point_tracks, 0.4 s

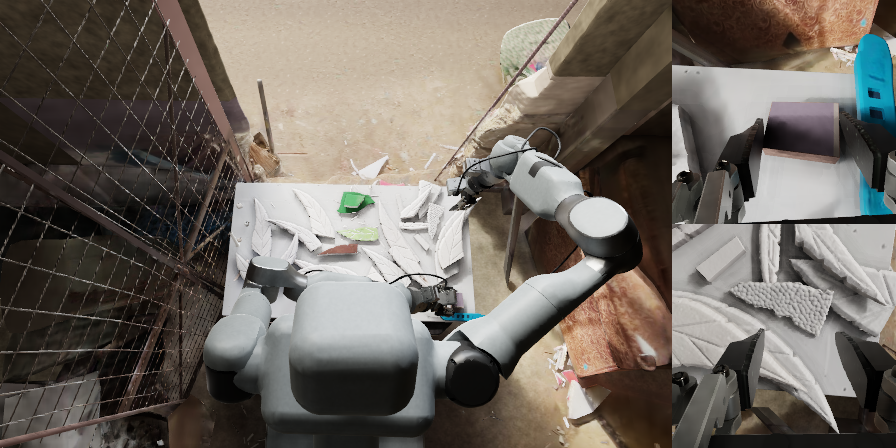R 358 -68 1330, -23 32 92, -6 -95 31, 49. L 384 241 1356, 74 11 66, 14 94 -31, 50. Camera 1389, -1 -31 -95
0: (471.0, 187.0, 1.220)
1: (452.5, 212.7, 1.320)
2: (449.4, 192.0, 1.341)
10: (434.5, 300.2, 1.277)
11: (459.3, 310.9, 1.345)
12: (454.2, 288.9, 1.367)

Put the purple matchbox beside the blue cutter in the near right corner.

0: (471.0, 187.1, 1.220)
1: (452.6, 212.9, 1.319)
2: (449.4, 191.9, 1.341)
10: (434.6, 300.2, 1.277)
11: (459.9, 313.4, 1.343)
12: (453.8, 286.7, 1.369)
